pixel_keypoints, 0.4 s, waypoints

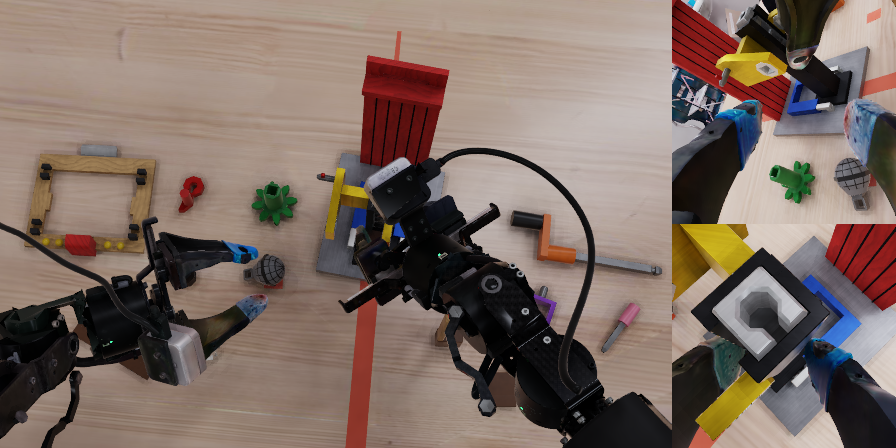R 45 2 869, -39 -32 87, 83 -52 18, 33. L -74 49 808, 92 -27 29, 13 89 44, 44. Camera 909, 0 -33 -94

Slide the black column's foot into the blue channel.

R608555505540499508557483501 L290640500425621499414537501
